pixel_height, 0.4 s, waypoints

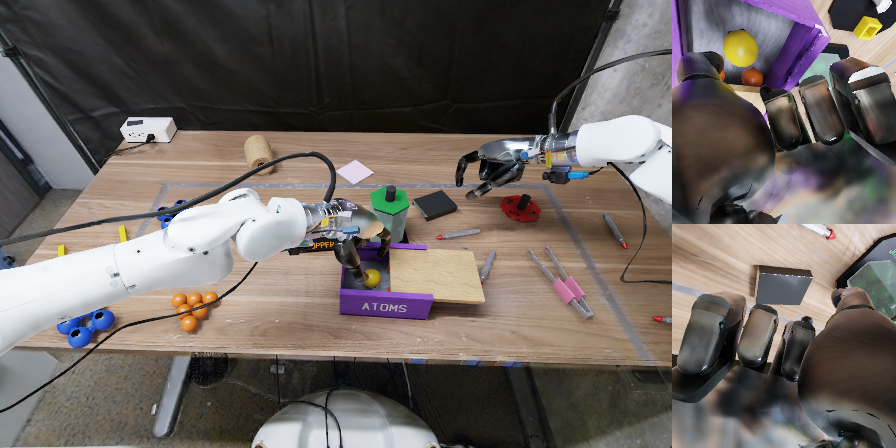R 275 507 573, -50 85 -17, 14 -11 -98, 32, tips -22 -140 241, -21 -184 242, -3 -138 146, 20 -138 142, 36 -148 131. L 61 543 403, 20 98 -6, 52 -5 85, 48, tips -33 139 231, -33 195 232, -6 148 137, 11 154 131, 27 162 117. Camera 631, -1 73 68, 100 1 0

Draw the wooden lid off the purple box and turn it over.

R478200131476523513501 L370264089500500500503t500500500i500500500
